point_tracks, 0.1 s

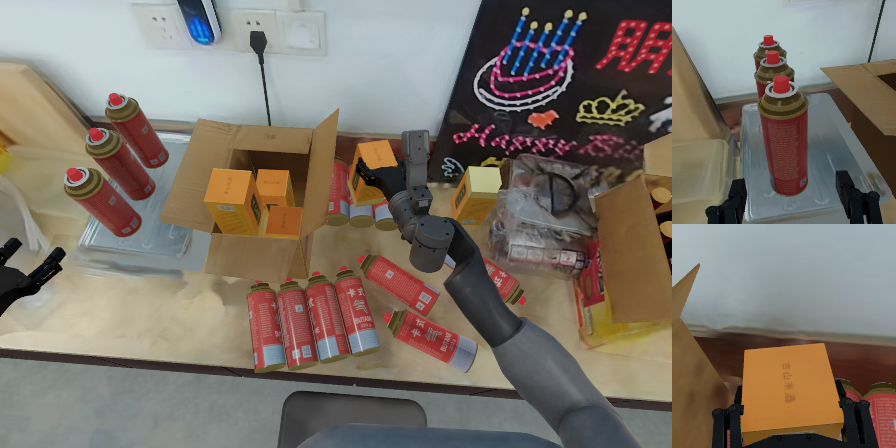R 88 -132 791, -26 -65 72, 97 -14 22, 64. L -479 41 598, 21 -75 63, 98 19 -10, 71. Camera 837, 0 -47 -88
0: (399.1, 195.0, 0.705)
1: (358.6, 163.1, 0.782)
2: (396.1, 159.1, 0.800)
10: (-26.1, 318.5, 0.523)
11: (61.1, 255.6, 0.593)
12: (9.6, 244.5, 0.602)

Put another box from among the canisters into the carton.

0: (400.3, 192.1, 0.697)
1: (368.4, 159.2, 0.778)
2: (388.3, 157.2, 0.788)
10: (-26.1, 318.4, 0.523)
11: (61.4, 255.6, 0.593)
12: (9.2, 244.4, 0.603)
